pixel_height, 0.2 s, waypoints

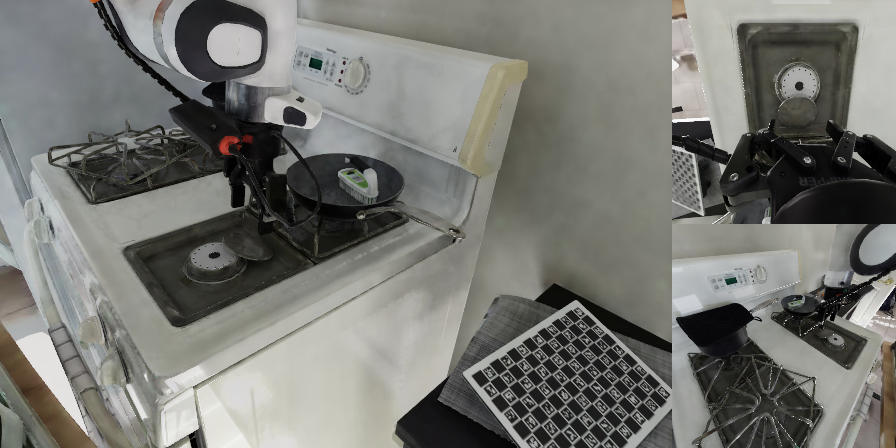R -123 356 579, -12 99 -5, -60 -3 80, 88. Camera 403, 2 53 85, 100 -4 0

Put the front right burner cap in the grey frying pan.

R251227033495508503499
